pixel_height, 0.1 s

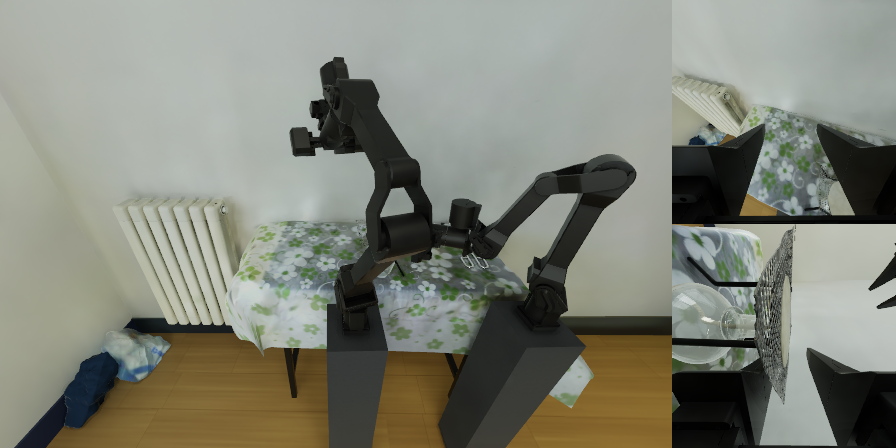R 176 367 636, -88 8 46, -8 -100 4, 34. L -31 153 664, -25 56 79, 95 0 30, 60. Camera 520, 0 49 87, 100 0 0

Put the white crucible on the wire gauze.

R394228150499500499537 L324152367500500500500
